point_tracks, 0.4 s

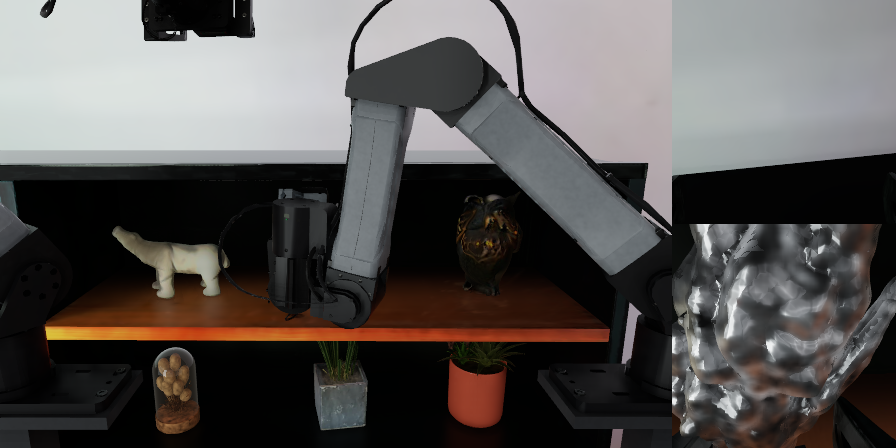R -33 32 737, 9 -23 97, 100 -1 -9, 53. L -169 -271 679, 13 0 99, 99 1 -13, 98. Camera 494, 0 -98 -22
0: (301.9, 270.6, 0.621)
1: (290.4, 245.2, 0.741)
2: (338.0, 244.9, 0.734)
10: (175.7, -10.7, 0.560)
11: (255.9, 28.5, 0.671)
12: (175.4, 32.1, 0.687)

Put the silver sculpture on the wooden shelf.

0: (307.3, 270.3, 0.633)
1: (308.5, 243.8, 0.751)
2: (329.4, 244.7, 0.748)
10: (175.7, -10.9, 0.560)
11: (256.0, 28.3, 0.671)
12: (175.4, 31.9, 0.687)
